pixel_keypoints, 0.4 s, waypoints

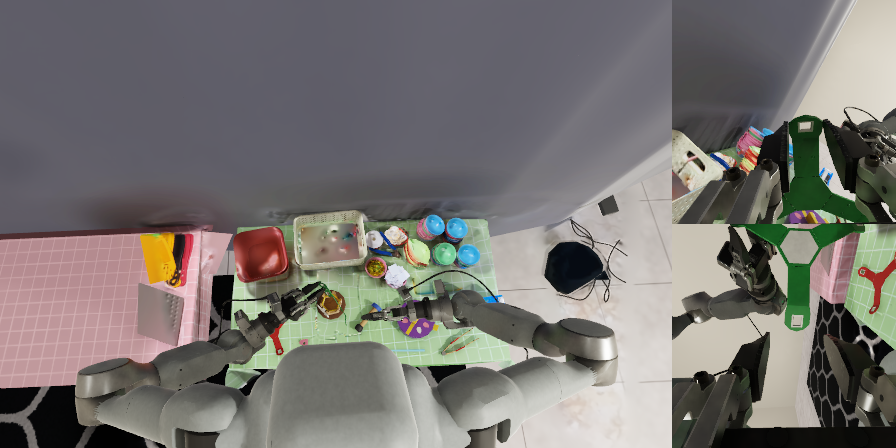R 87 276 1189, -98 17 10, 14 29 95, 46. L -46 184 1175, 83 -55 10, 42 50 -76, 26. Camera 1486, -1 -36 -93

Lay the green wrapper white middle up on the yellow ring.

R570631500529639503530641496 L451627499487597503484590487
